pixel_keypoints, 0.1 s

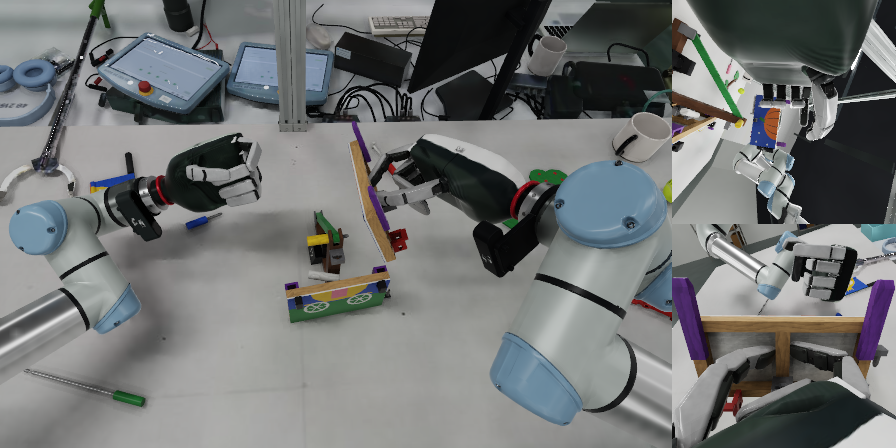R 50 -51 637, -93 32 19, -9 -69 72, 14, tips 23 112 201, 29 139 202, 11 102 144, -14 105 142, -31 108 141. L -138 -76 606, 47 21 -86, 84 -38 38, 25, tips -29 101 210, -31 139 211, -15 98 148, 10 103 143, 26 109 141. Camera 804, 4 -52 -85

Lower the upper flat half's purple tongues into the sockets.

R589397440506449413503434396t500500500 L382408500418410503384429498t500500500i500500500r500500500l500500500
